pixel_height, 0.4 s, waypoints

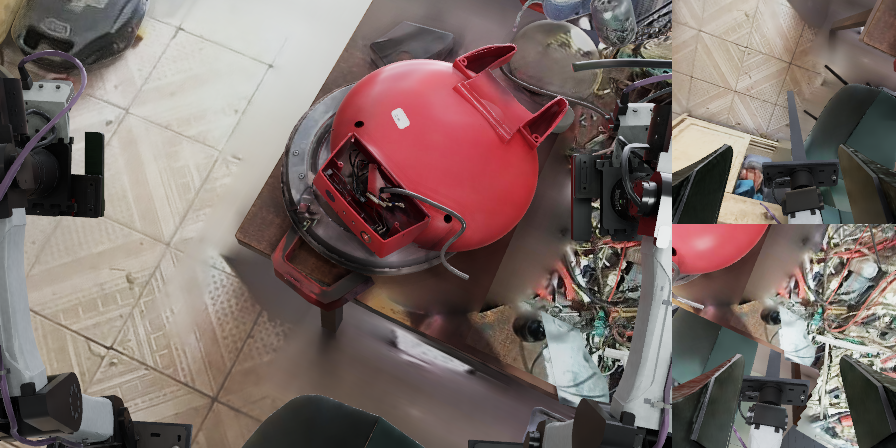R 342 1002 382, -2 90 44, 100 1 3, 77. L -343 1000 413, 6 90 43, 100 -3 -8, 87. Camera 1306, 0 94 35, 100 0 0

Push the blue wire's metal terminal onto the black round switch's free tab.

R567195291499468488485
